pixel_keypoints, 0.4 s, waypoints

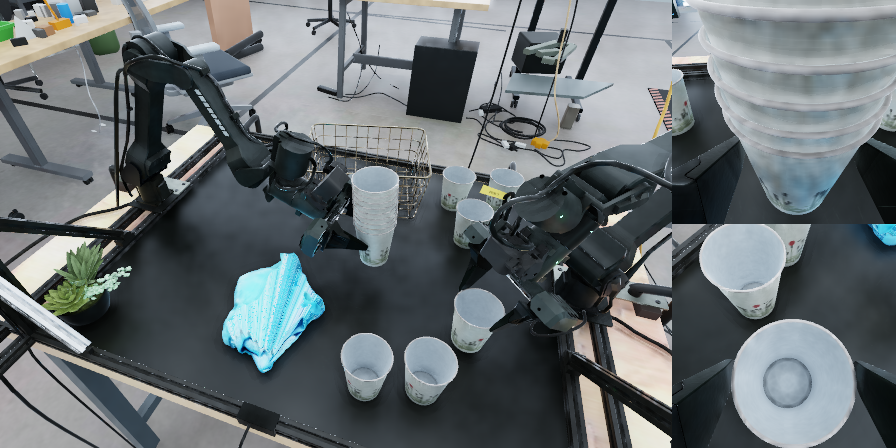R 219 123 583, -55 74 39, -34 -63 70, 74. L 58 17 686, 86 49 -11, -43 60 -68, 65. Camera 593, 0 -74 -67

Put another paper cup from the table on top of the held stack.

R712399344653535367623468381 L475465500524535503541494498
